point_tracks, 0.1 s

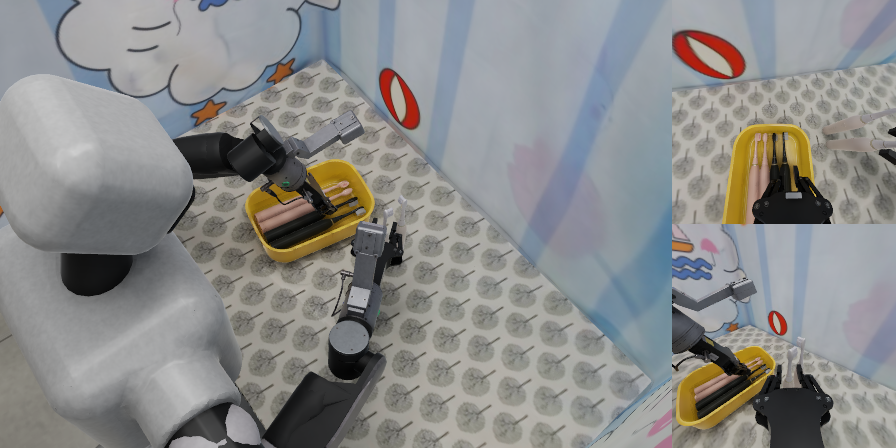R 84 7 1118, 25 -69 67, 97 22 -13, 27. L -15 -38 1235, 43 33 84, 44 74 -52, 17. Camera 1118, 0 -52 -85
0: (368.7, 279.6, 1.037)
1: (370.7, 225.2, 1.121)
2: (396.7, 231.2, 1.115)
10: (298.9, 180.5, 1.134)
11: (332.6, 211.5, 1.225)
12: (324.3, 197.8, 1.244)

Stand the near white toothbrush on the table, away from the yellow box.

0: (369.7, 274.6, 1.043)
1: (379.0, 222.6, 1.125)
2: (390.0, 225.1, 1.122)
10: (298.9, 180.5, 1.134)
11: (332.5, 211.4, 1.225)
12: (324.5, 198.0, 1.244)
